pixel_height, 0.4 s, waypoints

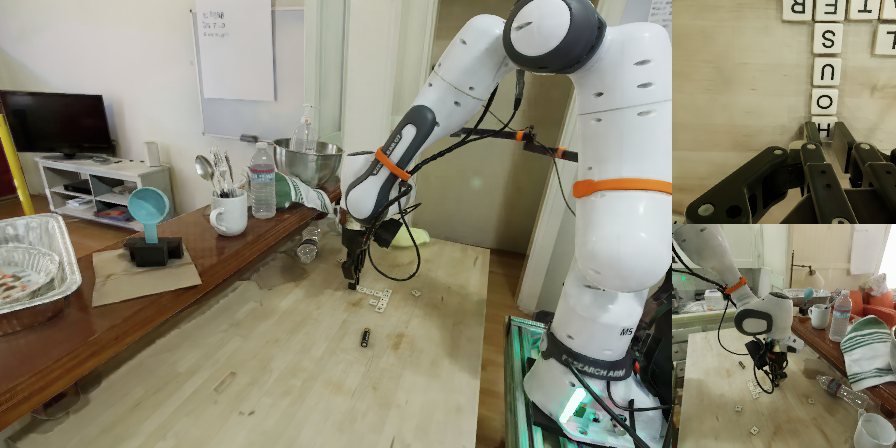R 68 508 810, 1 100 -2, -38 -1 -92, 17. Camera 525, 2 39 92, 100 -4 0

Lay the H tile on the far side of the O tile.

R354284014501501501483
